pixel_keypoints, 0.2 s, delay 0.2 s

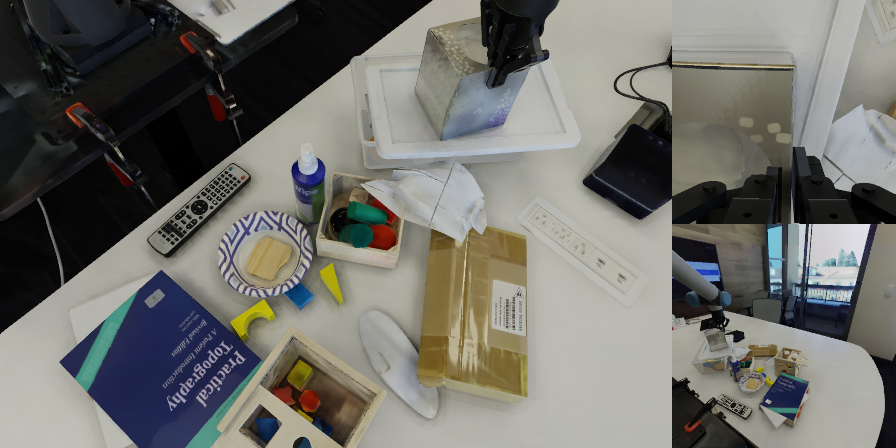R 221 -209 596, 1 50 87, 31 82 -48, 6. Camera 670, 1 -45 -89

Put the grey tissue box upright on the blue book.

R701125446661242454669256458
